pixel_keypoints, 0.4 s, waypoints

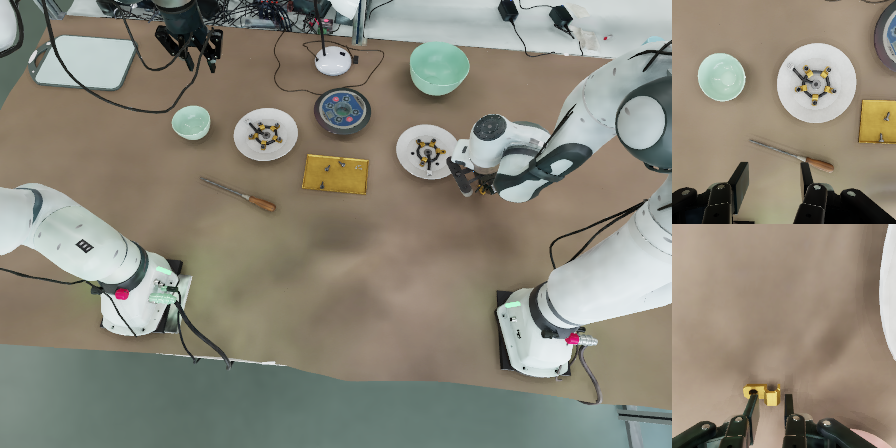R 460 -124 1179, 31 28 91, -34 -86 38, 25. L -310 -365 875, -2 40 92, 100 7 -1, 46. Camera 1044, 1 -40 -92

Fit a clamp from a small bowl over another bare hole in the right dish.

R649416497648444502645436494 L349196500380266500354263500
